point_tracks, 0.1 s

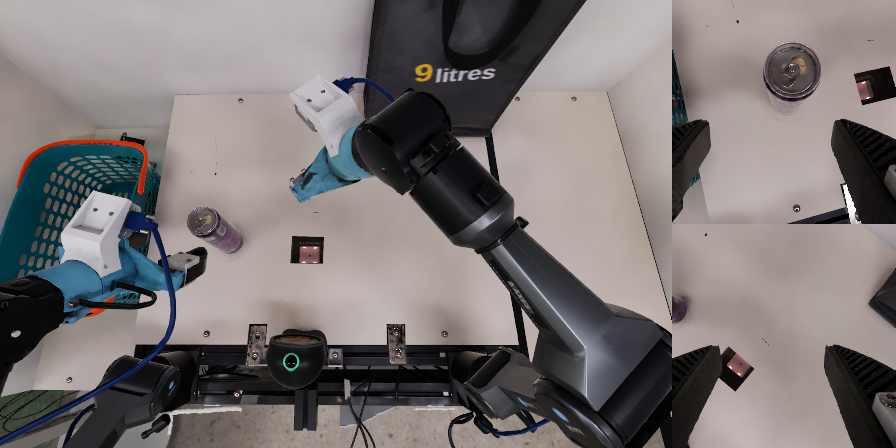R -11 -92 501, -29 -8 95, 77 -61 18, 78. L -265 38 504, 15 -21 97, 97 24 -9, 88. Camera 827, -1 -29 -96
0: (355.1, 156.1, 0.387)
1: (304.0, 183.5, 0.492)
2: (352.6, 147.6, 0.510)
10: (103.9, 275.4, 0.388)
11: (200.0, 256.4, 0.499)
12: (137.4, 239.5, 0.509)

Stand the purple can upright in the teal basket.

0: (355.0, 156.6, 0.387)
1: (303.7, 184.2, 0.492)
2: (352.2, 148.2, 0.510)
10: (109.7, 276.7, 0.388)
11: (204.1, 256.2, 0.499)
12: (141.8, 238.2, 0.508)
